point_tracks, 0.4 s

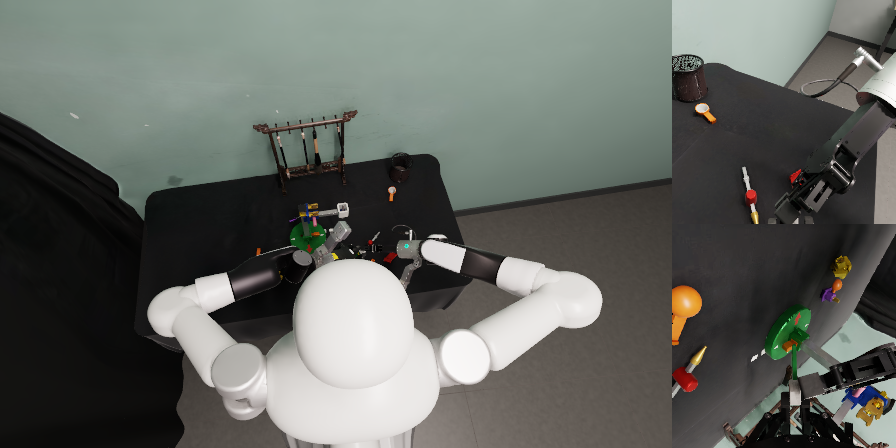R 100 83 1200, -78 2 62, -62 -7 -78, 9. L 78 95 1193, 75 -12 65, 54 69 -49, 26. Camera 1267, -2 -43 -90
0: (396.6, 249.1, 1.125)
1: (367.7, 248.4, 1.212)
2: (362.9, 248.2, 1.189)
10: (332.3, 258.5, 1.115)
11: (362.9, 257.0, 1.182)
12: (355.1, 247.1, 1.204)

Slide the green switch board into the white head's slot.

0: (396.3, 249.1, 1.124)
1: (366.6, 248.4, 1.207)
2: (363.4, 248.3, 1.191)
10: (323.5, 260.2, 1.092)
11: (355.2, 258.6, 1.160)
12: (347.3, 248.4, 1.182)
